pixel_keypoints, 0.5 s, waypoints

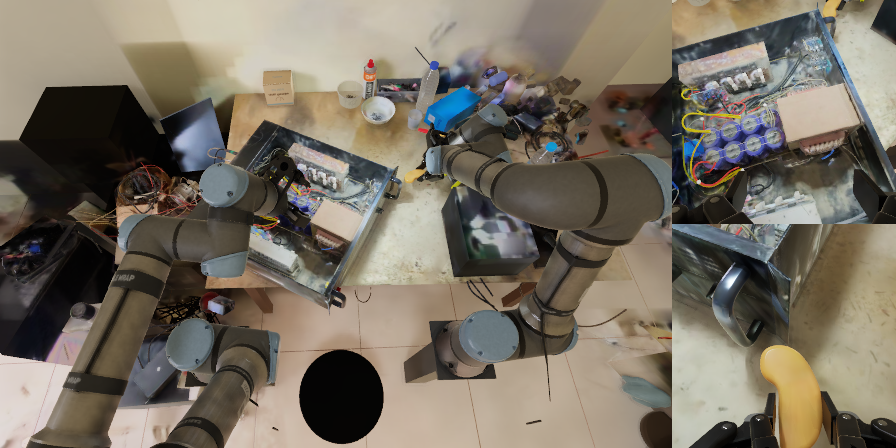R 290 -172 1203, -48 41 78, 1 -88 47, 40. L -108 -43 880, 27 8 96, 74 62 -26, 87. Camera 1075, -1 -47 -88

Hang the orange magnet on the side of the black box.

R602397368599439394599427384 L436465500474495499442455501
